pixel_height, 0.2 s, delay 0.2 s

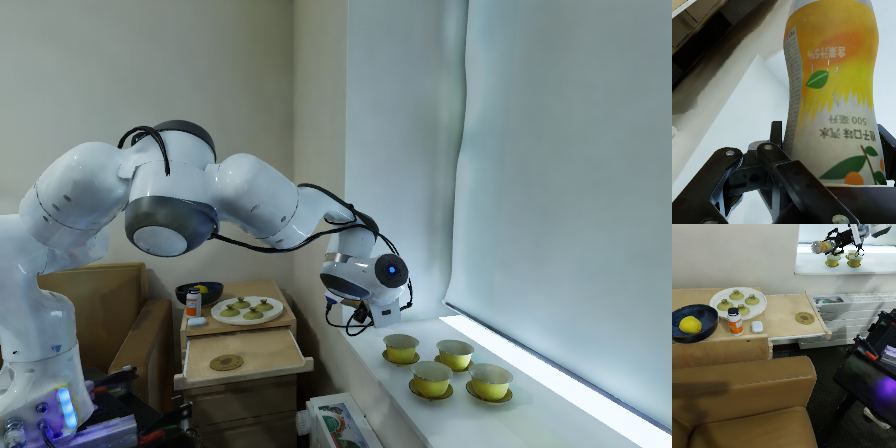R 82 358 1050, -7 49 87, 56 -70 44, 61. Camera 558, 0 13 99, 100 1 0

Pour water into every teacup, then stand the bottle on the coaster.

R367304199500500500459
